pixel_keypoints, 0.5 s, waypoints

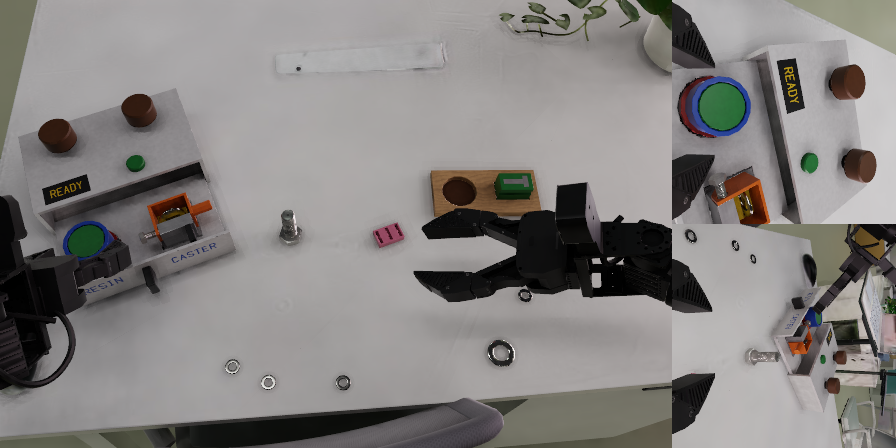R 116 39 733, -86 4 51, 23 -86 46, 59. L -337 40 774, -8 -20 98, 99 -13 6, 80. Camera 767, 0 -47 -88

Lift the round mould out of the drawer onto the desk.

R686543500585589499595504501 L227565569295523559221538558
